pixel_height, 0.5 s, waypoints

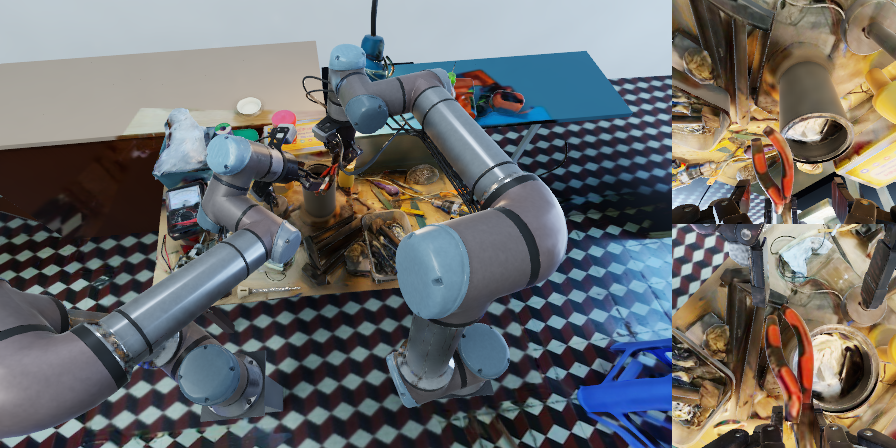R 3 749 639, -6 100 -6, -73 0 69, 26. L -71 720 576, 45 76 46, -70 -2 72, 68. Camera 1006, -1 86 50, 100 1 0

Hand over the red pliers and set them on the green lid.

R339162256500500500475 L323177254500496497500
